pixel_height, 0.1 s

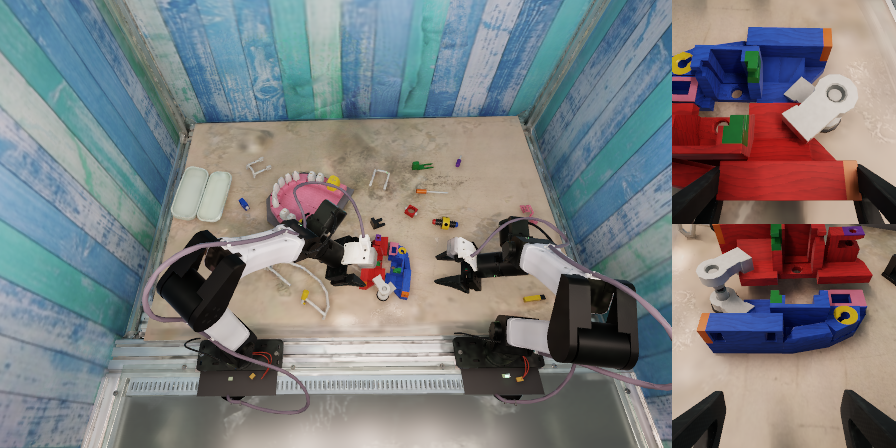R 240 856 365, -83 54 15, 18 1 98, 61. L 48 859 363, 69 72 -11, -15 0 -99, 68. Camera 924, -2 86 50, 100 2 0

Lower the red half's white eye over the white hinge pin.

R440269068500500500501 L363271065500500500459
